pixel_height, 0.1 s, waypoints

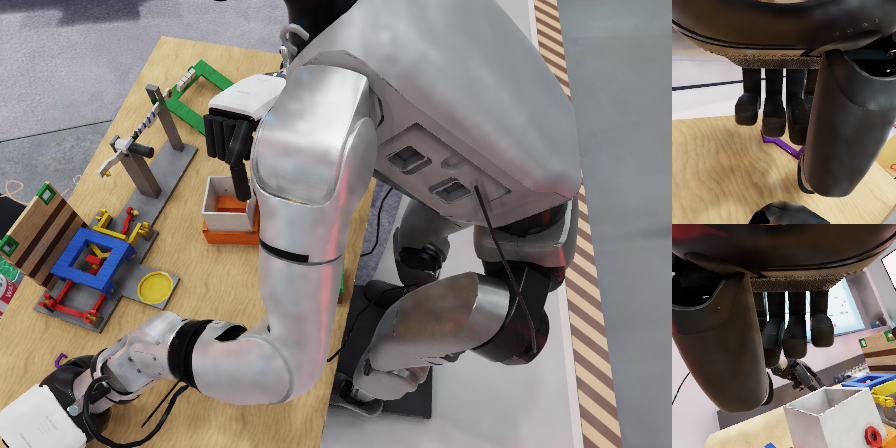R -114 564 367, -2 64 -77, -47 -69 -56, 24, tips 6 96 210, -10 166 199, -14 79 131, -32 79 122, -51 87 115. L -370 686 125, -43 65 63, 83 1 56, 41, tips -55 -89 193, -71 -179 185, -50 -79 119, -66 -78 108, -83 -83 96. Camera 879, 0 87 49, 100 0 0

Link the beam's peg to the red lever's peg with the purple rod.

R252192316500500500505t500500500i500500500 L060392190501501500459t499494501i501513500m500500500
